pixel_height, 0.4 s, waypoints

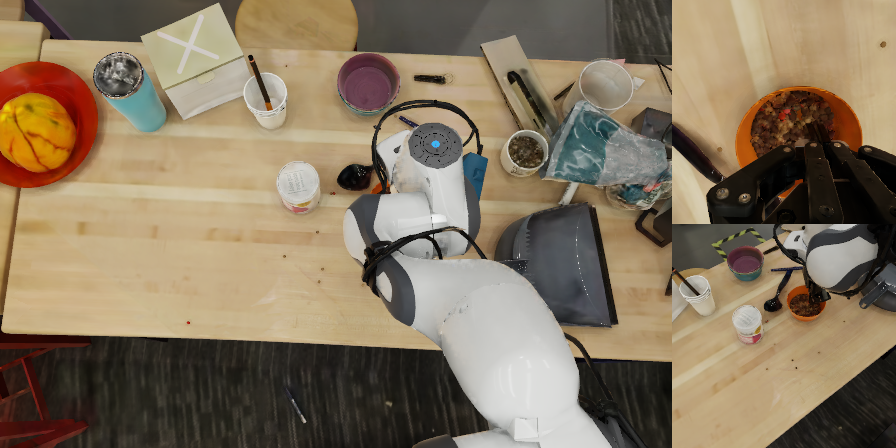R 127 1072 261, -1 100 -3, -27 -3 -96, 4. Camera 1130, 0 98 22, 100 0 0

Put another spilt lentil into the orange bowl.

R404211044503497499496
